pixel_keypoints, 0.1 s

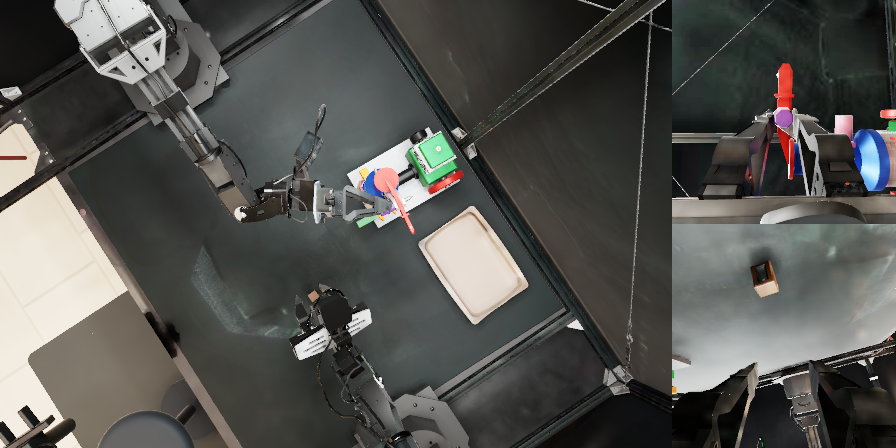R -49 135 954, -46 -61 65, -88 40 -24, 42. L 76 -25 790, 100 -3 0, 0 4 100, 15. Camera 1059, 0 -4 -100

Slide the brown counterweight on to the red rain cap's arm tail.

R508684549492604540469629553 L472480500547476491549475509
